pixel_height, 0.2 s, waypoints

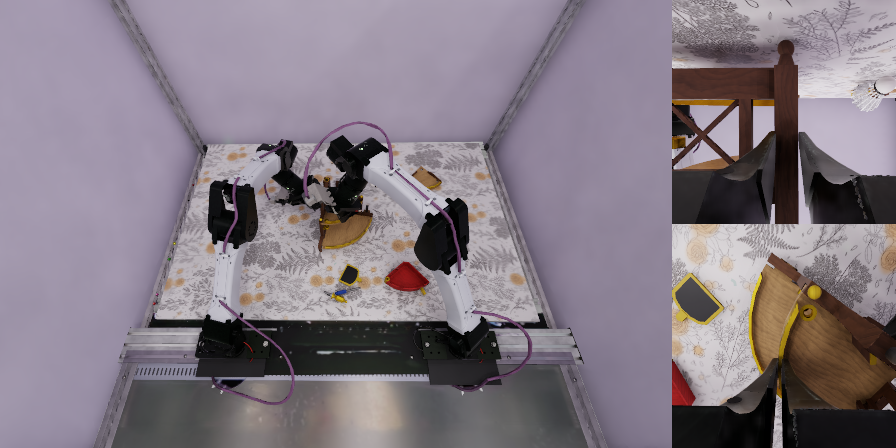R 1 717 444, -44 88 -20, -38 2 93, 4. L -51 778 552, 63 77 -14, 20 1 98, 18. Camera 858, -2 86 51, 100 2 0

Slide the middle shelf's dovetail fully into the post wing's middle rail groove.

R341218141500500500513 L325201080500500500482
